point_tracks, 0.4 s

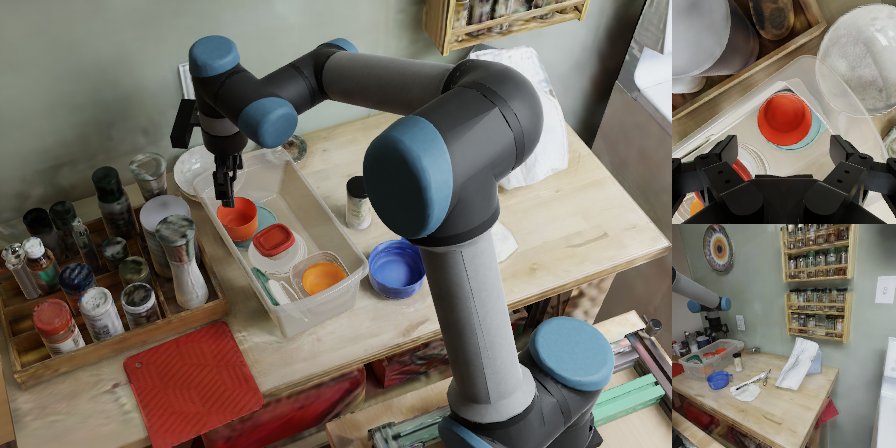R -182 -70 1417, 0 63 78, 8 -77 63, 84. Camera 1201, 0 -63 -78
0: (225.5, 135.8, 1.324)
1: (228.0, 206.8, 1.384)
2: (237.6, 163.0, 1.450)

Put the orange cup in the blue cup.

0: (226.9, 144.7, 1.341)
1: (233.0, 199.3, 1.423)
2: (235.2, 185.0, 1.445)
